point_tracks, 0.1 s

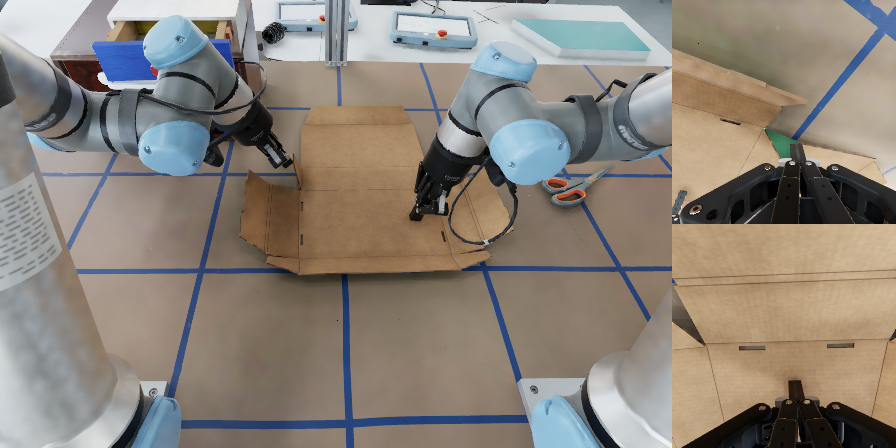R 151 -17 758, -24 63 74, 4 77 -64, 0. L -97 -122 785, 36 35 87, -48 -73 49, 0. Camera 577, 2 -65 -76
0: (444.6, 167.5, 0.669)
1: (415.9, 210.7, 0.764)
2: (417.8, 218.8, 0.751)
10: (252.6, 126.3, 0.681)
11: (283.6, 157.7, 0.790)
12: (287.9, 164.4, 0.780)

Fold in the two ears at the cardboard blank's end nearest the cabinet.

0: (444.7, 168.5, 0.671)
1: (416.2, 211.8, 0.765)
2: (418.0, 219.8, 0.752)
10: (249.4, 119.9, 0.650)
11: (282.9, 153.6, 0.758)
12: (287.0, 160.8, 0.748)
